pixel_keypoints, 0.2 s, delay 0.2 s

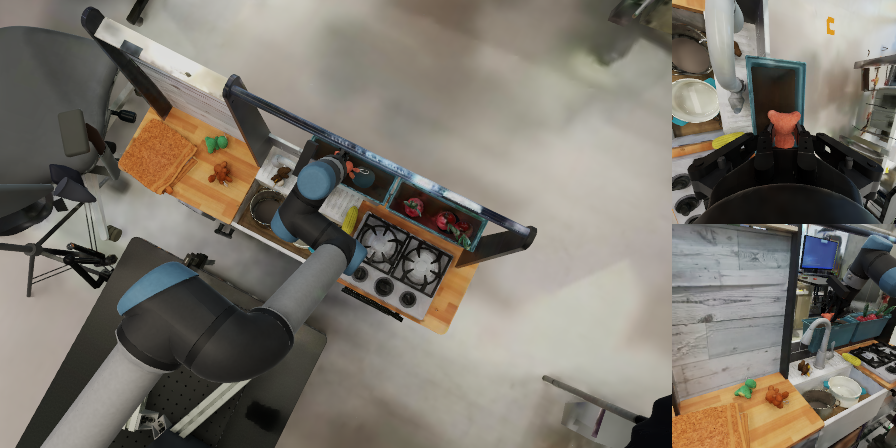R 12 -159 1287, 19 -25 95, 43 -85 -31, 30. Camera 1615, 0 -12 -99

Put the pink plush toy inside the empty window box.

R495421508504417504507407511
